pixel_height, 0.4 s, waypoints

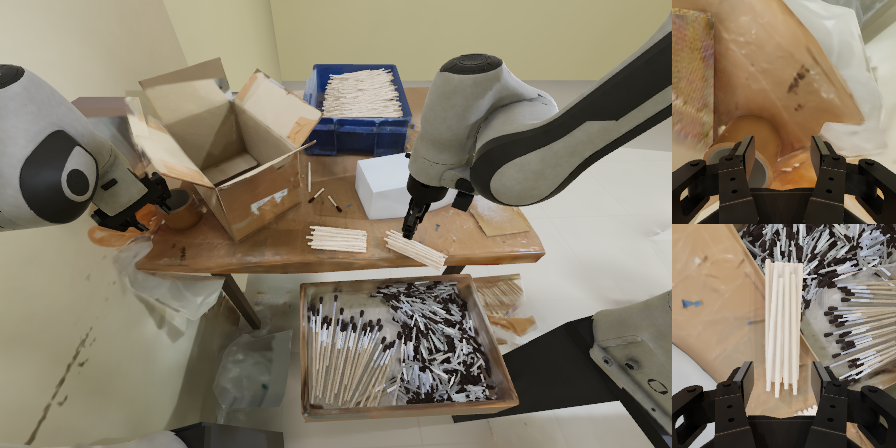R 171 464 371, 0 100 0, -50 0 -86, 46. L -395 438 374, -8 97 24, -63 14 -76, 46. Camera 561, 0 78 63, 100 0 0

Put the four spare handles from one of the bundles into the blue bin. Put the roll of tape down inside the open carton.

R409236058500501500499 L155219108515470493500
